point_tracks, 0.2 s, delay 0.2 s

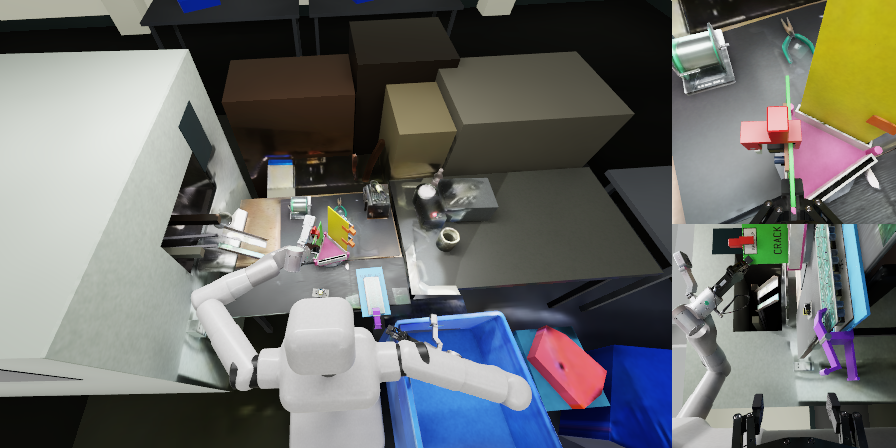R 223 435 1214, -86 -41 29, 3 54 84, 61. L -101 92 1315, 20 -14 97, 96 21 -17, 4. Camera 1330, -2 -53 -85
0: (418.3, 346.1, 1.178)
1: (391.8, 328.1, 1.180)
2: (389.3, 332.8, 1.248)
10: (305.1, 251.1, 1.199)
11: (315.8, 245.4, 1.313)
12: (310.7, 244.2, 1.317)

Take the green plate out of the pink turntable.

0: (418.3, 346.1, 1.178)
1: (391.8, 328.0, 1.179)
2: (389.3, 332.8, 1.248)
10: (304.0, 246.5, 1.166)
11: (314.7, 240.9, 1.281)
12: (310.3, 239.9, 1.284)
